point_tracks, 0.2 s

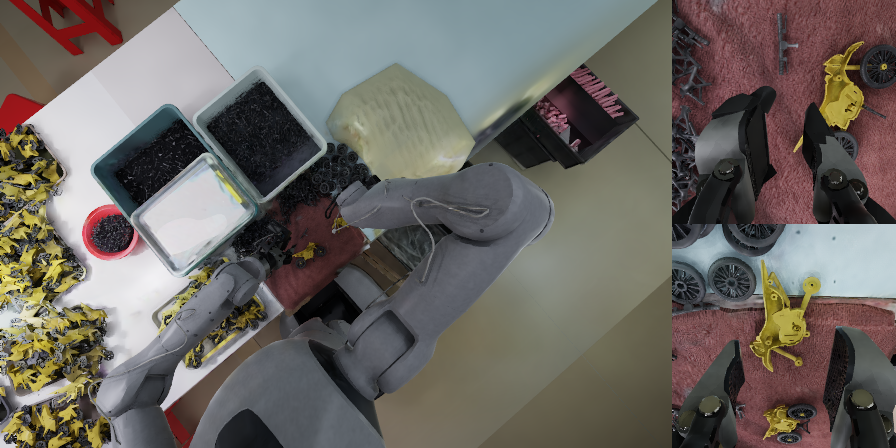R 62 -34 857, 2 4 100, 67 74 -4, 49. L -153 72 851, 42 -33 84, 82 54 -20, 15. Camera 930, 0 -5 -100
0: (356.4, 210.8, 0.737)
1: (347.3, 206.5, 0.858)
2: (360.9, 221.6, 0.855)
10: (267.7, 261.4, 0.750)
11: (294.9, 248.2, 0.848)
12: (286.8, 242.4, 0.855)

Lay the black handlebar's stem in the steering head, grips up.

0: (356.4, 210.5, 0.736)
1: (347.2, 206.2, 0.858)
2: (360.9, 221.4, 0.855)
10: (281.1, 250.4, 0.752)
11: (302.7, 240.2, 0.859)
12: (294.3, 234.9, 0.863)
